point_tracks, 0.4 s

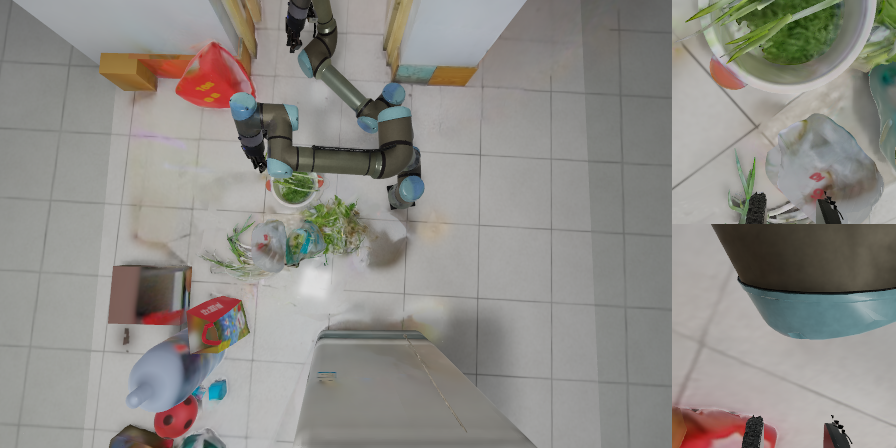R -206 -808 1172, -32 19 93, 37 93 -6, 32. L -304 -222 1019, -12 39 91, 75 64 -17, 27. Camera 1446, 0 -7 -100
0: (295.4, 23.0, 1.061)
1: (288.8, 41.9, 1.174)
2: (292.9, 52.1, 1.171)
10: (254.0, 147.8, 0.909)
11: (263.3, 171.5, 1.014)
12: (255.0, 164.4, 1.023)

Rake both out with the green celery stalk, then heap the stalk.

0: (295.4, 23.0, 1.061)
1: (288.8, 41.9, 1.174)
2: (292.8, 52.0, 1.171)
10: (251.0, 142.7, 0.955)
11: (260.3, 166.6, 1.058)
12: (252.1, 160.4, 1.067)
